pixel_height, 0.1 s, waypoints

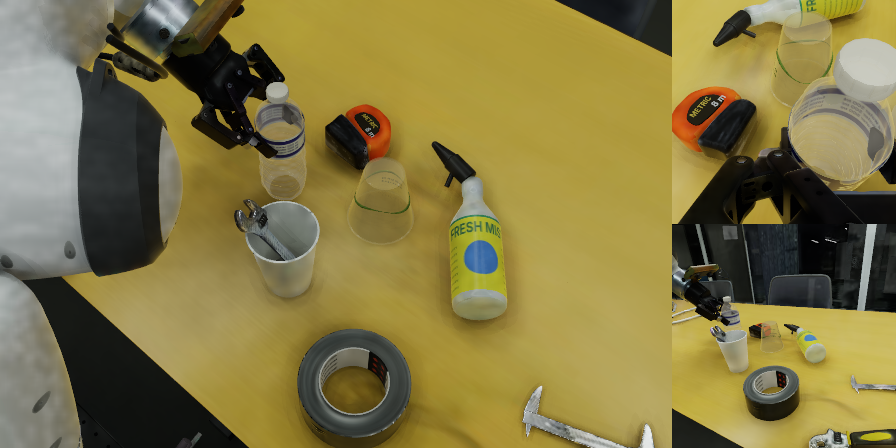R -70 683 596, 69 65 -32, -41 -1 -91, 60. Camera 796, 0 83 56, 100 0 0

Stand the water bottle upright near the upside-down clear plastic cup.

R281133113501500499459
